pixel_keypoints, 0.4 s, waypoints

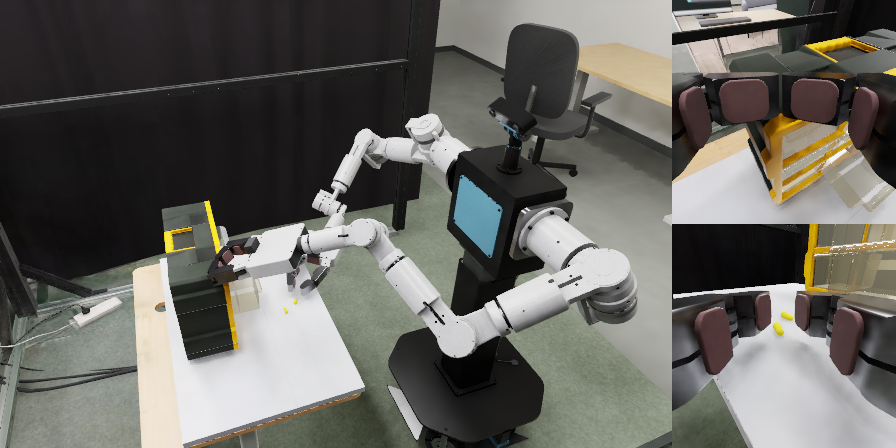R -133 219 1687, -35 60 -72, -93 -18 31, 36. L -344 111 1344, -91 21 36, 20 -54 82, 0. Base. Camera 1174, 0 -83 -56

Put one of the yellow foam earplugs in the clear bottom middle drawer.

R475562500469599499451594501 L411549500375558500372565500
